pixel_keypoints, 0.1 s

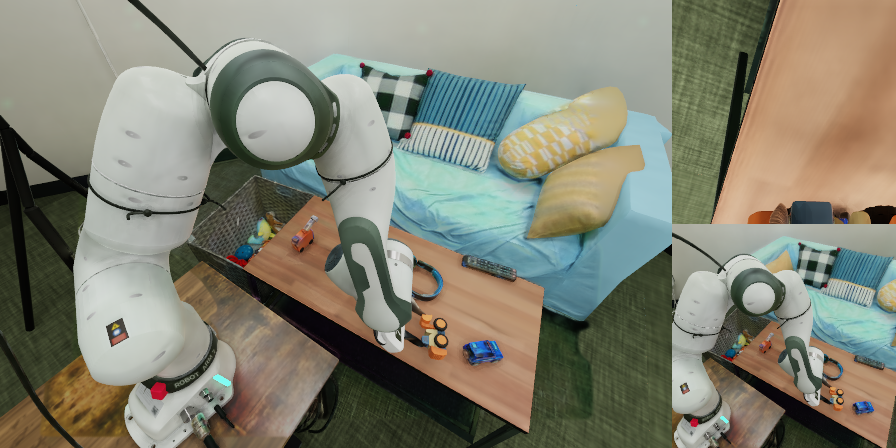R 227 278 745, 65 62 44, 22 -71 67, 75. Camera 820, 0 -68 -73

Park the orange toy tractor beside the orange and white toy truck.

R560624494585672514585643477
